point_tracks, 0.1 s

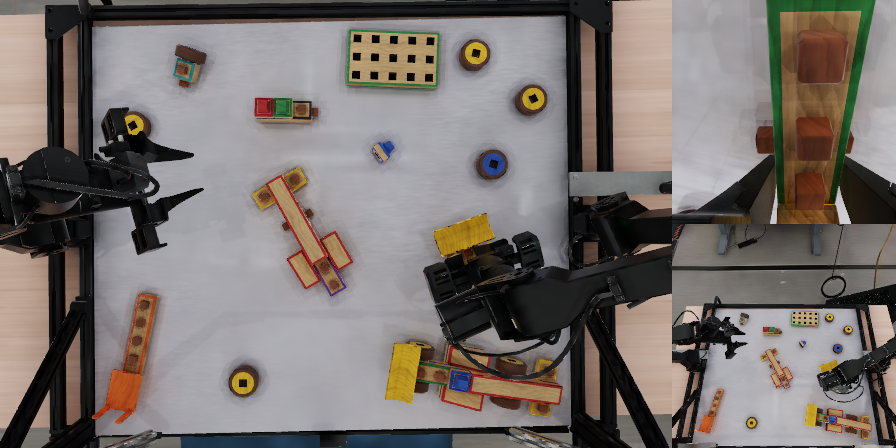R 221 50 810, -8 -24 97, -94 33 0, 31. L -199 -68 656, 77 -21 60, -27 -96 1, 45. Camera 858, 0 0 -100
0: (496.1, 278.9, 0.694)
1: (481.5, 248.8, 0.810)
2: (452.9, 258.9, 0.810)
10: (95.4, 189.2, 0.583)
11: (183.2, 151.4, 0.656)
12: (196.1, 196.9, 0.655)

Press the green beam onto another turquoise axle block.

0: (496.6, 278.4, 0.691)
1: (473.4, 251.3, 0.807)
2: (462.2, 255.3, 0.807)
10: (95.4, 189.4, 0.583)
11: (183.0, 151.2, 0.656)
12: (196.1, 197.3, 0.655)
